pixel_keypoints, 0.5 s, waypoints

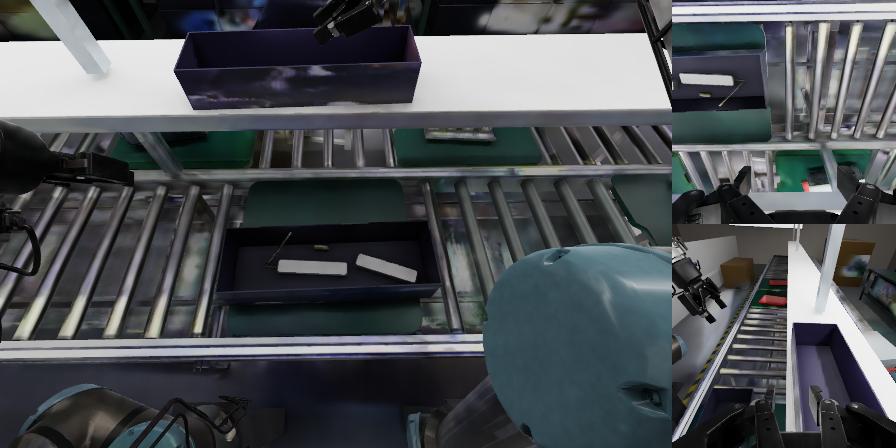R -21 -310 466, -80 31 52, -4 -89 46, 40. L -347 -65 437, -1 2 100, -100 1 -1, 88. Camera 767, -1 -50 -87

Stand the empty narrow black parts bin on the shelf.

R552133509486224510485193505 L179405500
